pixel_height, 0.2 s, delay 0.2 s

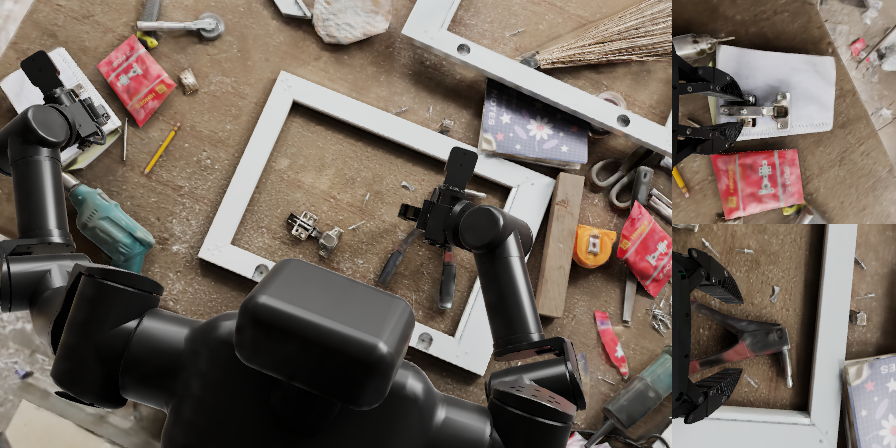R 193 1507 260, 5 99 14, 95 0 -31, 94. L -481 1473 449, -17 95 25, 83 0 56, 33. Camera 1525, 0 99 17, 100 0 0

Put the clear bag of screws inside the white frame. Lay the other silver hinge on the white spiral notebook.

R436222029500500500501 L089123063500500500501
